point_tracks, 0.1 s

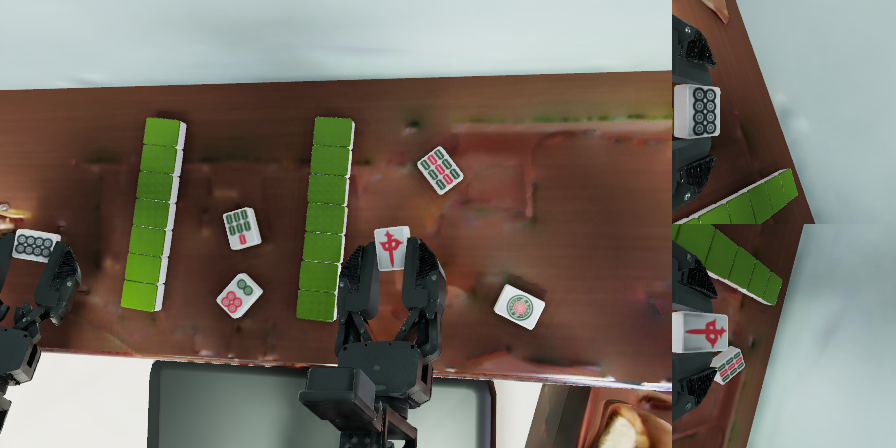R 61 28 641, 10 -87 48, 92 -11 -39, 34. L -364 26 718, 9 -87 49, 98 18 13, 45. Camera 715, -18 -4 -98
0: (386.5, 358.4, 0.583)
1: (369.2, 252.1, 0.651)
2: (416.6, 247.3, 0.630)
10: (-0.7, 340.7, 0.660)
11: (63.3, 249.7, 0.722)
12: (7.3, 240.5, 0.714)

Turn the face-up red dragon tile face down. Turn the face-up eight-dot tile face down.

0: (385.2, 356.7, 0.579)
1: (376.5, 253.0, 0.652)
2: (405.7, 241.7, 0.623)
10: (-1.0, 340.3, 0.657)
11: (59.2, 252.0, 0.728)
12: (12.0, 236.7, 0.703)
